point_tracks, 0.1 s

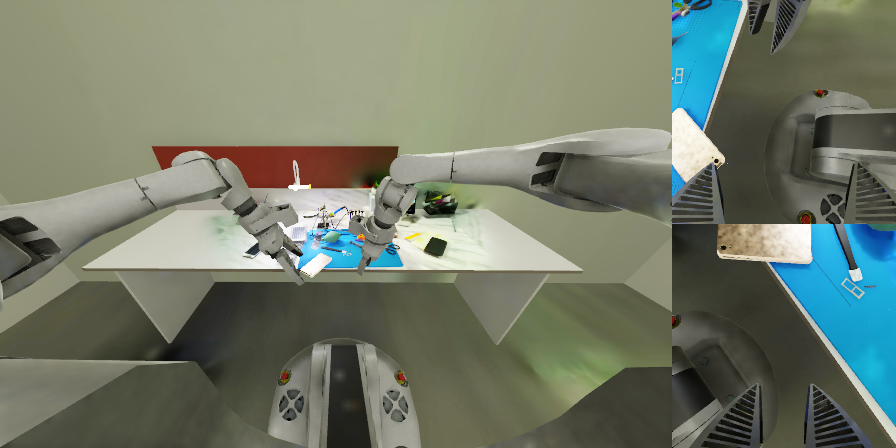R 103 160 712, -12 69 71, 59 -53 61, 42. L -115 138 622, 46 73 51, 17 49 -86, 119. Base. Camera 592, 0 -87 -50
0: (372.2, 247.6, 0.627)
1: (359.6, 273.2, 0.693)
2: (368.1, 261.9, 0.731)
10: (277.3, 241.3, 0.562)
11: (300.5, 283.0, 0.563)
12: (299.9, 253.5, 0.682)
base: (0.000, 0.000, 0.000)

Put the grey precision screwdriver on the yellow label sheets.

0: (372.2, 247.6, 0.627)
1: (359.6, 273.1, 0.694)
2: (368.0, 262.0, 0.731)
10: (277.3, 241.3, 0.562)
11: (300.4, 283.0, 0.563)
12: (299.9, 253.5, 0.682)
base: (0.010, 0.000, -0.001)
